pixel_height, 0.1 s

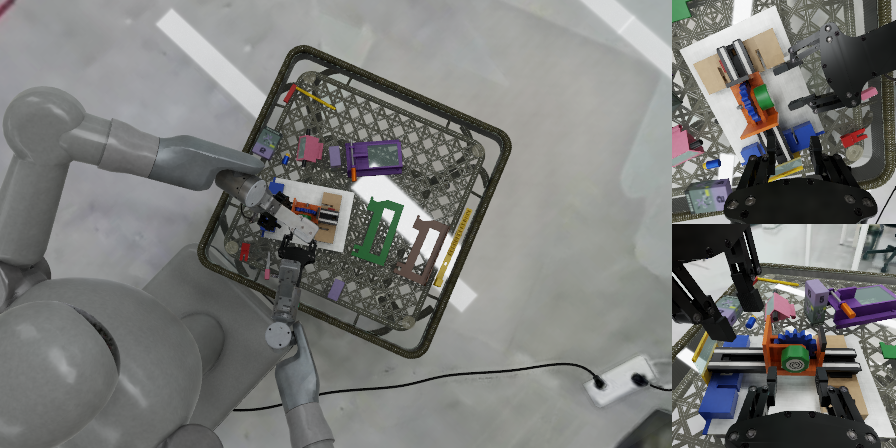R -85 1402 116, 18 27 95, 98 0 -18, 37. L -128 1336 151, 22 97 -14, -56 0 -83, 32. Camera 1491, 0 99 10, 100 0 0

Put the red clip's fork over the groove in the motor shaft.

R304247105496494499499 L275220150501514501501
